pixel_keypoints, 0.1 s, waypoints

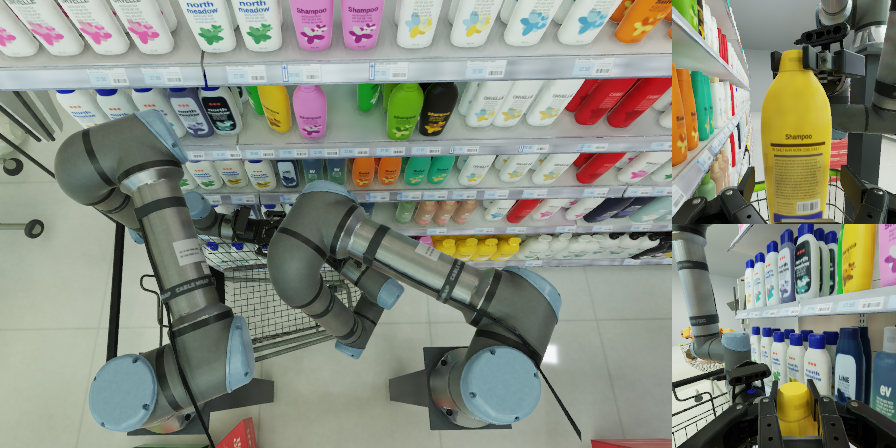R -98 3 1144, -78 -58 24, 63 -72 30, 33. L -119 44 1251, 98 17 -8, -19 91 -36, 87. Camera 948, -1 -37 -93

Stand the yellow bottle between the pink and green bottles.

R500528484463492489467485480 L411509502446546501455492503
